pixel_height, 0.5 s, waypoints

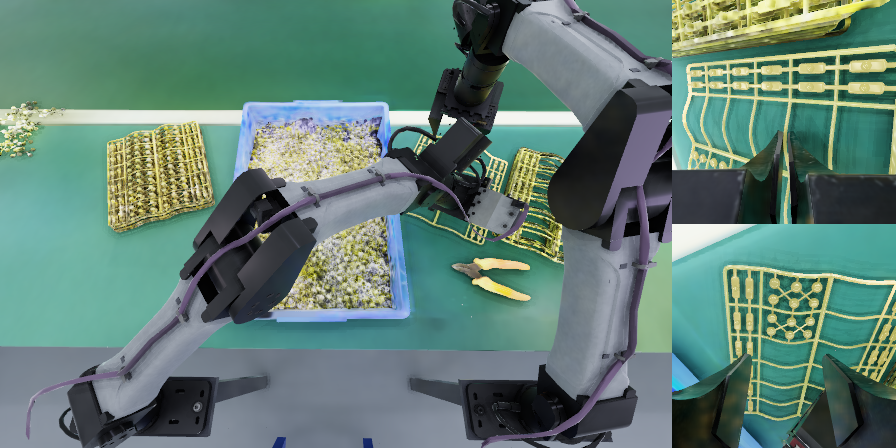R 233 479 429, 12 96 25, 93 -2 -36, 59. L 254 533 304, 76 65 8, -38 54 -75, 4. Camera 553, -1 90 43, 100 1 0

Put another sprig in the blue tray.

R444155006491511506499 L463201020500500500496
